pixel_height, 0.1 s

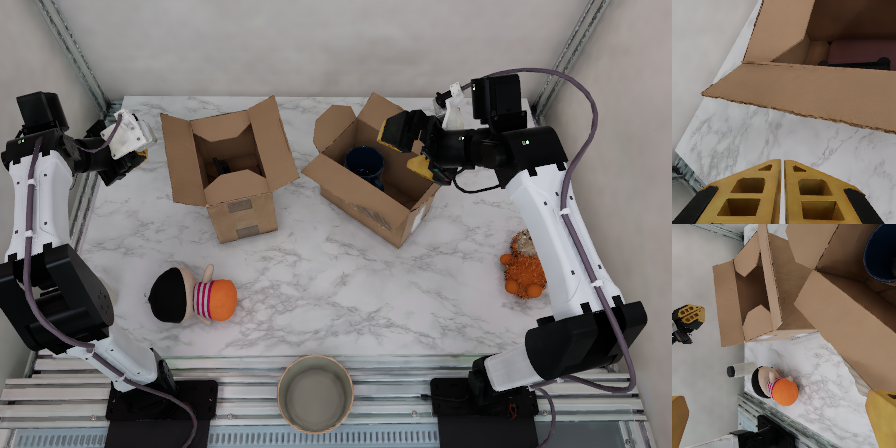R 122 637 498, -73 57 38, 63 77 5, 91. L -354 739 571, 43 66 62, 49 40 -77, 0. Camera 973, 2 87 49, 100 -3 0

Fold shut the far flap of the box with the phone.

R399151336500500500499 L140151229500508494500
